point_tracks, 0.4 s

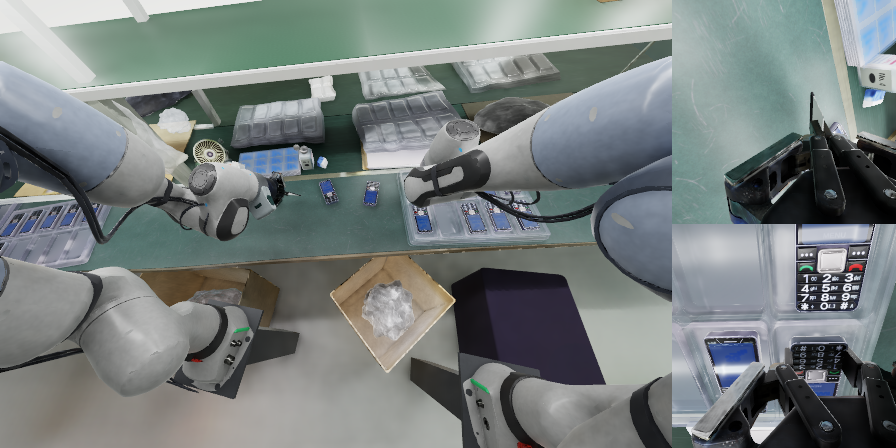R 309 -117 797, 9 27 96, -100 4 8, 50. L -185 -111 764, 26 -6 96, 26 -96 -13, 3. Camera 714, -8 -47 -88
0: (428.8, 177.4, 0.682)
1: (427.8, 192.3, 0.794)
2: (408.7, 193.3, 0.799)
10: (265.5, 190.1, 0.649)
11: (285.4, 190.1, 0.763)
12: (284.0, 196.2, 0.766)

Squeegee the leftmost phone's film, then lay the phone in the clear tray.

0: (428.8, 177.3, 0.682)
1: (429.8, 192.1, 0.793)
2: (406.6, 193.4, 0.800)
10: (265.5, 190.1, 0.649)
11: (285.3, 190.5, 0.763)
12: (284.1, 195.9, 0.766)
